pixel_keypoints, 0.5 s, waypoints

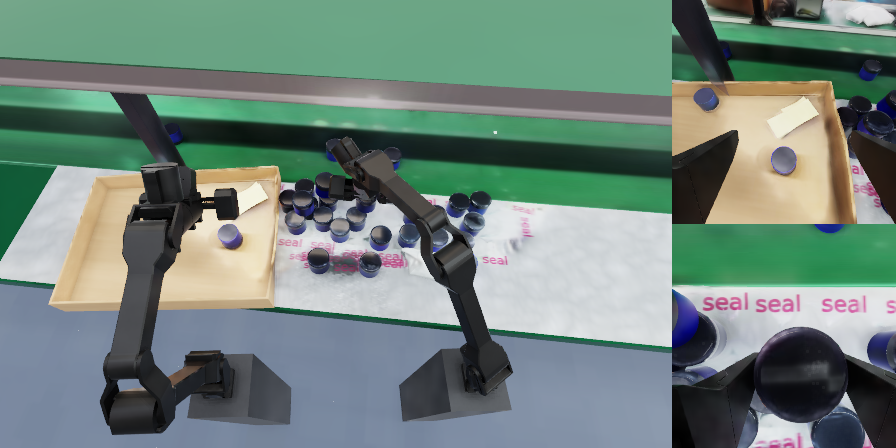R 83 -77 1023, 9 13 99, 99 9 -11, 54. L -293 -59 808, -3 -34 94, 100 -5 1, 86. Camera 959, -2 -49 -87

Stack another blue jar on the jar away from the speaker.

R473533420467539427491537432 L347486500391458500342461500
